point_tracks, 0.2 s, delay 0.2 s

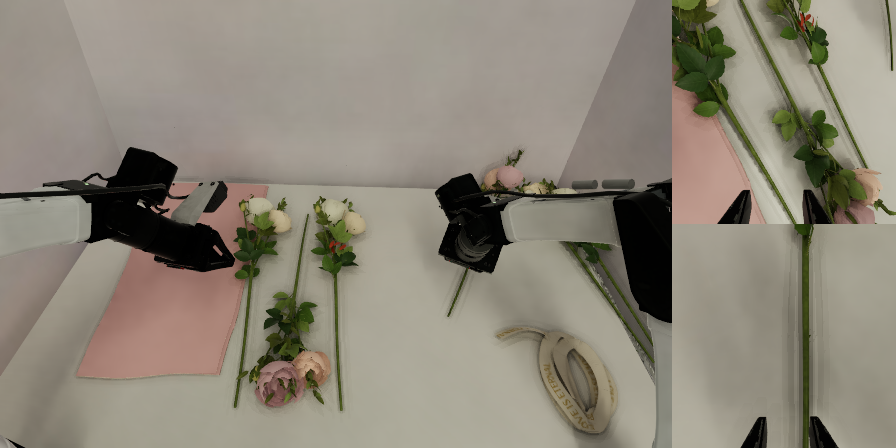R 259 63 881, 17 24 96, 91 34 -25, 27. L -192 60 736, 54 35 76, 81 4 -59, 32. Camera 691, 1 -75 -66
0: (473.0, 243.5, 0.766)
1: (453.9, 251.0, 0.887)
2: (476.8, 259.5, 0.875)
10: (161.0, 236.3, 0.644)
11: (232.0, 261.1, 0.721)
12: (211.6, 258.5, 0.751)

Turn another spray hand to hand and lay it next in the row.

0: (477.7, 242.5, 0.771)
1: (460.1, 248.4, 0.893)
2: (483.4, 257.2, 0.880)
10: (161.0, 236.3, 0.644)
11: (232.3, 261.2, 0.720)
12: (211.4, 258.5, 0.752)
